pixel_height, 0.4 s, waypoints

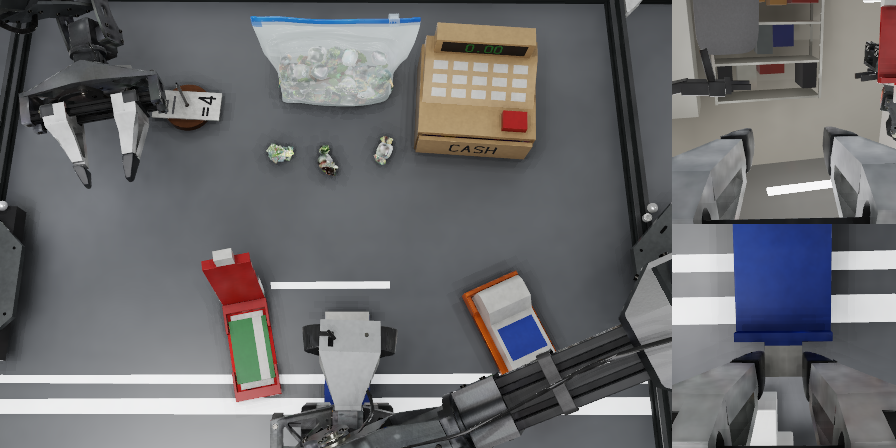R 6 777 -2, 1 99 15, 100 -1 -1, 20. L -259 695 262, 19 16 -97, 98 1 19, 39. Camera 826, -1 96 28, 100 1 0

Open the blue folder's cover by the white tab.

R349402094462501502480 L108174132500500500501
